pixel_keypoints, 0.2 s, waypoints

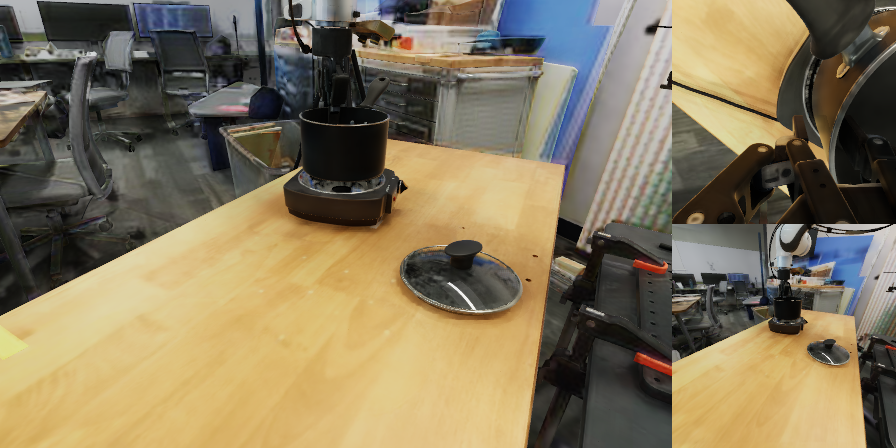R -9 -216 794, -1 89 45, 29 44 -85, 31. Camera 331, 1 -89 -45

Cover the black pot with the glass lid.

R497223480493319479500325484
